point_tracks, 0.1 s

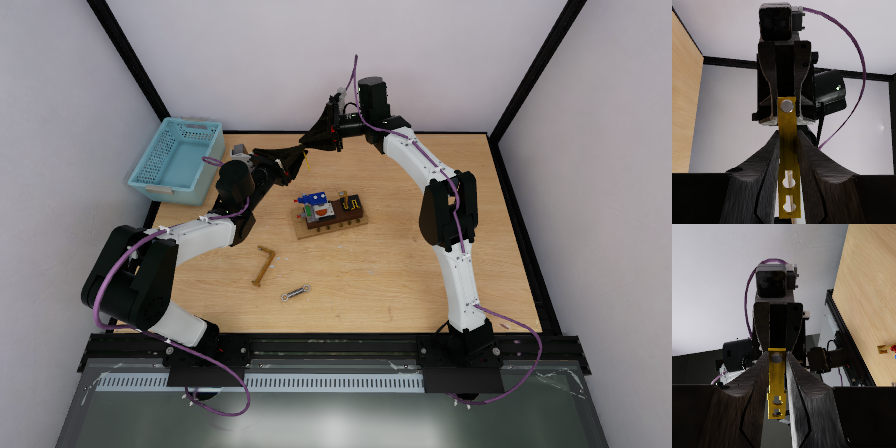R -76 -205 781, -99 9 12, 15 55 82, 13. L -87 -177 764, 49 -77 41, -16 -54 -83, 13. Camera 849, 0 -50 -86
0: (353.6, 134.5, 0.766)
1: (303.4, 135.3, 0.767)
2: (306.5, 145.7, 0.794)
10: (271.5, 186.7, 0.714)
11: (298.1, 145.5, 0.750)
12: (301.6, 155.5, 0.777)

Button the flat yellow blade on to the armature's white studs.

0: (353.5, 134.5, 0.766)
1: (302.8, 133.3, 0.762)
2: (307.1, 147.7, 0.800)
10: (271.3, 186.4, 0.713)
11: (298.8, 147.4, 0.755)
12: (300.9, 153.5, 0.771)
